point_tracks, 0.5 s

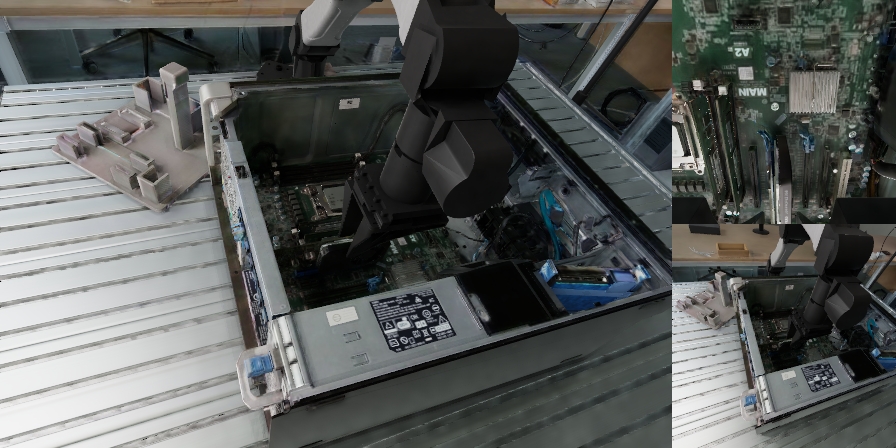R 16 20 509, -21 64 74, 31 76 -57, 27. Camera 497, 15 -63 -76
0: (376.6, 167.3, 0.421)
1: (343.0, 226.1, 0.523)
2: (355.8, 256.4, 0.496)

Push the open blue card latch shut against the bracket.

0: (376.7, 105.7, 0.389)
1: (351.1, 194.8, 0.482)
2: (352.5, 220.9, 0.446)
